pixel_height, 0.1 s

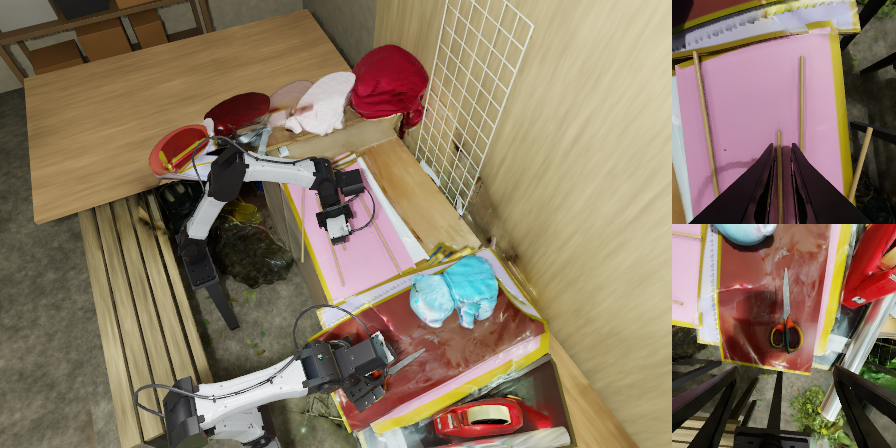R 58 1008 260, 35 91 22, 53 0 -85, 98. L 11 1107 684, 21 93 -32, -96 12 -26, 20. Camera 1195, 0 83 55, 100 0 0

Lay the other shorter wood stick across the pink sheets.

R362373187500500500501 L335237106495504497501
